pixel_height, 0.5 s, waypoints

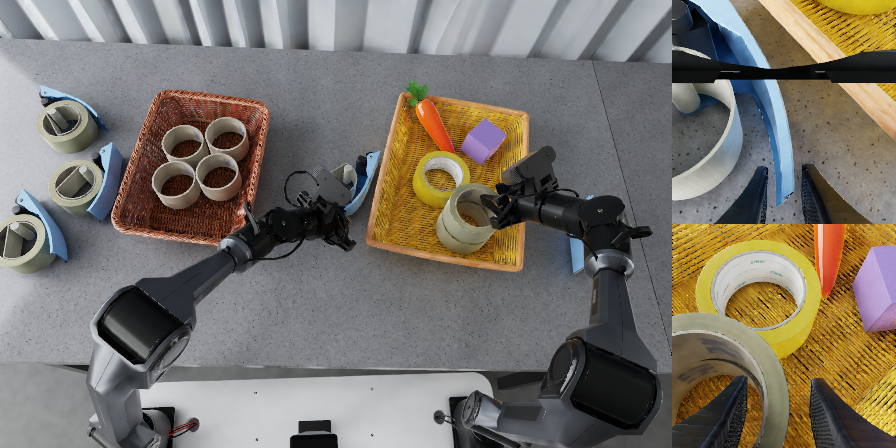R 324 757 396, -41 72 56, 81 0 59, 34. L 52 841 387, 57 68 46, 66 -4 -75, 20. Camera 868, 4 92 40, 100 -4 0

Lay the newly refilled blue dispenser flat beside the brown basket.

R495195111500500500501 L348210045504501497499
